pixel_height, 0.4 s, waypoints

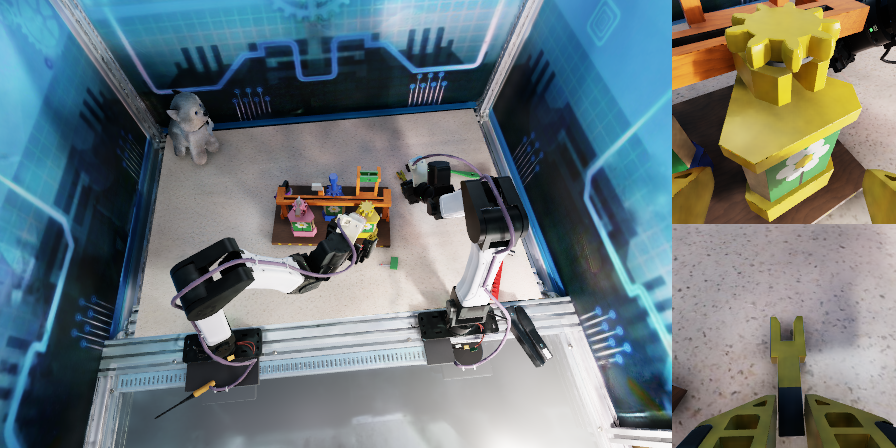R 208 961 645, -32 62 72, 91 0 41, 11. L 42 877 444, 51 38 77, 84 -2 -54, 73. Camera 982, -2 89 47, 100 2 0

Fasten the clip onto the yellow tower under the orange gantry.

R409179043502500500489 L358229105500500500501
